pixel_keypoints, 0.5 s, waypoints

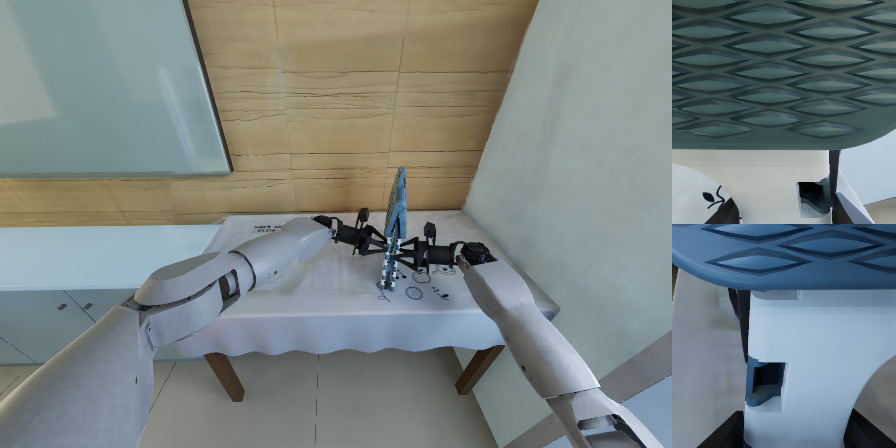R 195 90 706, -95 -2 31, 27 -53 81, 43. L 154 67 706, 95 27 -14, -26 53 -81, 40. Base. Camera 606, 0 -83 -55

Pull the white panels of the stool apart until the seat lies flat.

R620547475576551503576545455 L499510505534532534534525488 B500500500
